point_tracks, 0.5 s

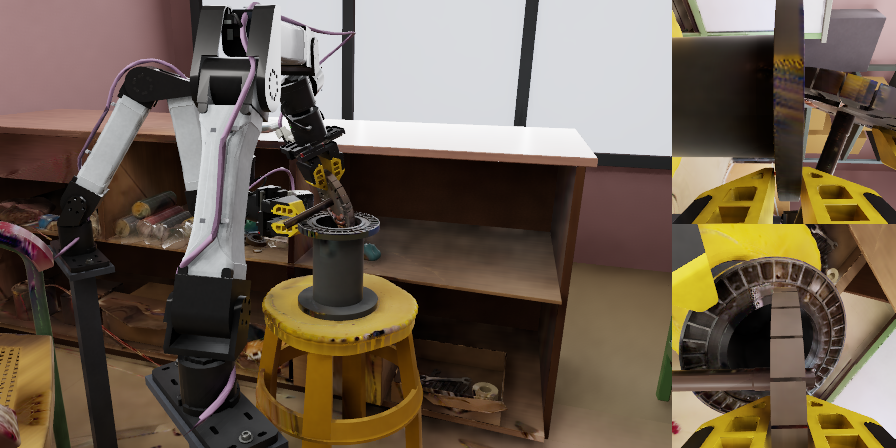R -15 -75 976, 31 85 43, 84 -46 28, 12. L -67 -7 1032, 79 22 -57, 4 -95 -30, 13. Camera 453, 0 -96 -29
0: (305.0, 120.0, 0.925)
1: (320.1, 186.2, 0.972)
2: (335.3, 178.4, 0.981)
10: (255.8, 207.5, 1.101)
11: (300.9, 211.8, 1.027)
12: (300.4, 228.6, 1.037)

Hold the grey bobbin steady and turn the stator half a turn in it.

0: (300.6, 126.2, 0.953)
1: (325.8, 189.2, 0.984)
2: (335.1, 183.9, 0.989)
10: (256.0, 206.9, 1.104)
11: (301.3, 214.2, 1.033)
12: (301.2, 224.2, 1.039)
